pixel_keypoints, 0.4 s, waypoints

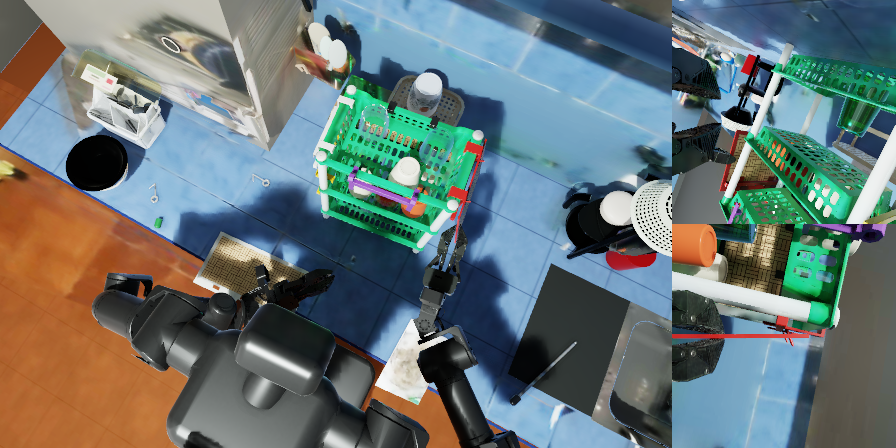R 305 11 1113, 34 -93 12, 91 30 -30, 4. L -14 149 1279, 92 -40 3, -22 -58 -79, 26. Camera 1435, 0 -27 -96

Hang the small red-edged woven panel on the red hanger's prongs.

R607574501614504503629510499 L457603500493571497497584503
